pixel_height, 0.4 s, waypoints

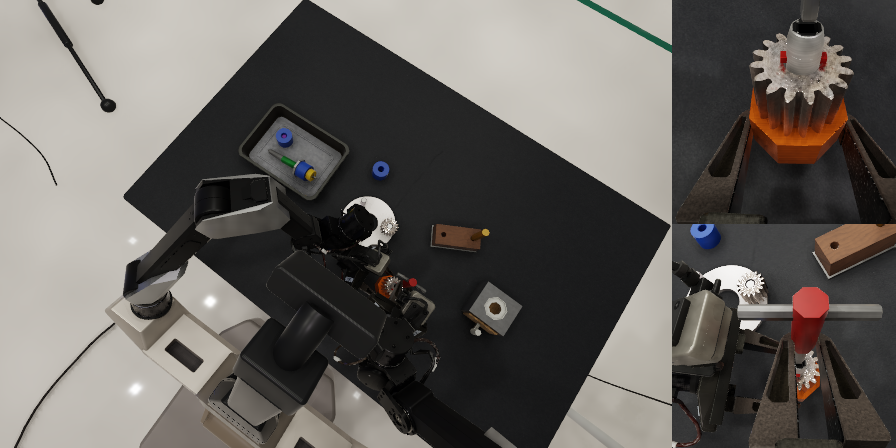R 135 686 26, 37 55 75, 84 14 -52, 15. L 113 799 35, 70 44 -56, -57 -12 -81, 50. Camera 855, 0 98 22, 100 0 0

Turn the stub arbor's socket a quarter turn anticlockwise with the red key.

R403288165500501500485 L385285056500500501459
